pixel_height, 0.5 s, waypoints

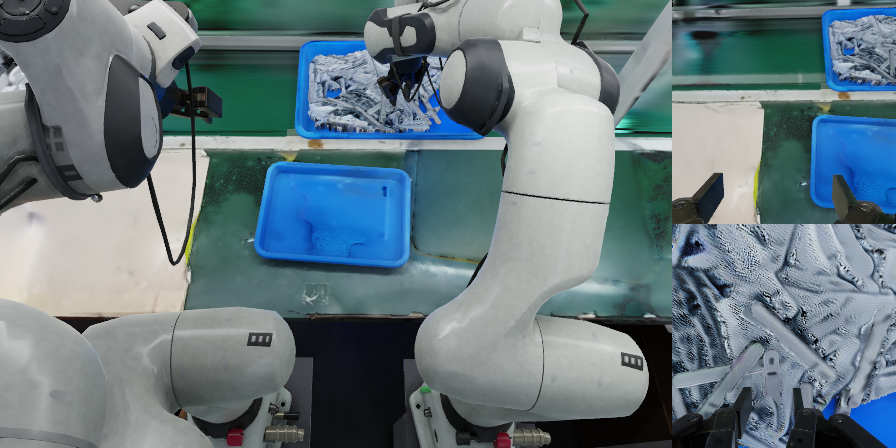R 154 905 844, 0 100 0, 85 0 53, 38. L -236 537 467, 0 89 46, 100 1 -1, 88. Camera 923, -1 88 47, 100 1 0

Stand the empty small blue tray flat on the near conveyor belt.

R400098019499500500501
